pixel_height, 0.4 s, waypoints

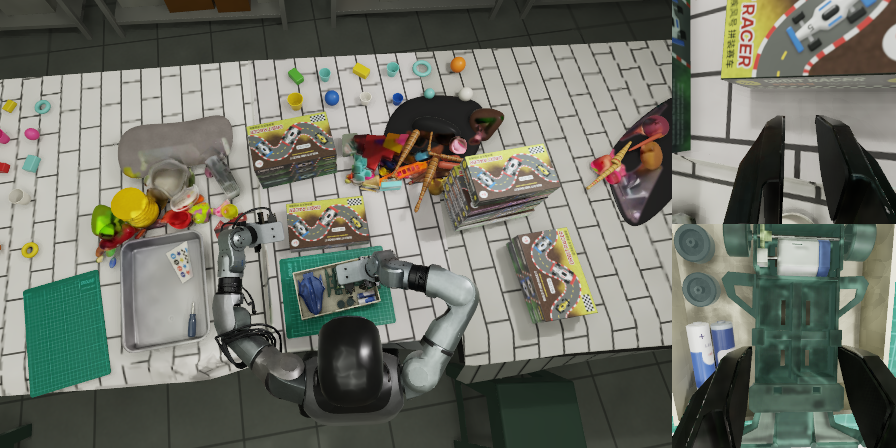R 75 1025 173, -26 97 -3, -16 -1 99, 46. L -160 1020 309, 50 76 41, 15 39 -91, 17. Camera 1074, 1 95 30, 100 -1 0

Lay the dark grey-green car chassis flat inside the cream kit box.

R353276059494492524488 L276228054500500500501
